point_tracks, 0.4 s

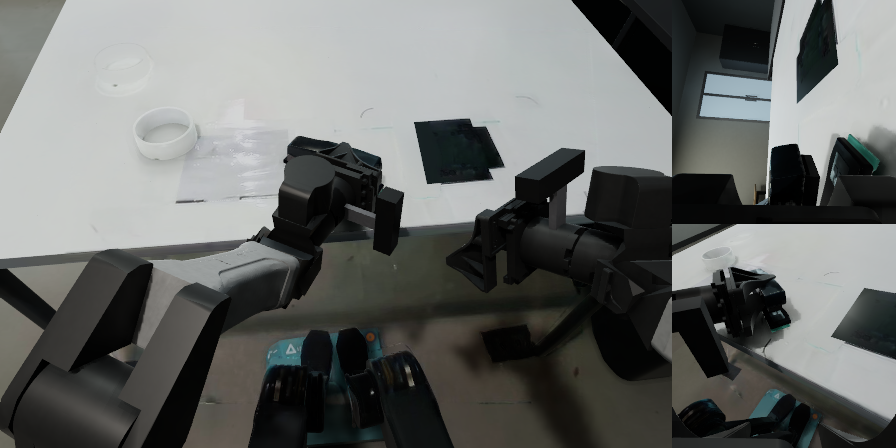R 181 37 583, -61 -23 76, 77 -40 49, 66. L 10 -109 671, 50 -58 64, 0 74 68, 23. Camera 521, 3 -59 -80
0: (558.7, 281.3, 0.492)
1: (449.7, 266.0, 0.562)
2: (489.0, 238.4, 0.604)
10: (299.3, 195.6, 0.595)
11: (342.3, 165.1, 0.685)
12: (342.5, 141.9, 0.656)

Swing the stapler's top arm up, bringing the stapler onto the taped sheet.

0: (566.2, 271.4, 0.479)
1: (453.6, 252.4, 0.547)
2: (494.4, 221.5, 0.586)
10: (267.5, 193.6, 0.582)
11: (294.4, 150.9, 0.673)
12: (292.9, 139.8, 0.660)
